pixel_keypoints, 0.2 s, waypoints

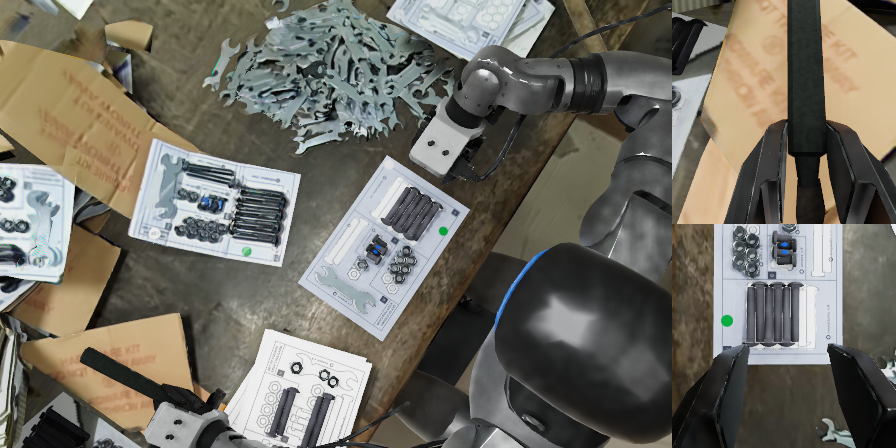R 127 -74 871, -29 58 76, -83 -55 11, 44. L -239 238 898, -74 -36 57, 49 -87 9, 20. Camera 968, 0 -19 -98

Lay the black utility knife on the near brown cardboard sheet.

R633322500614438500573398500 L384825506334745505327763507
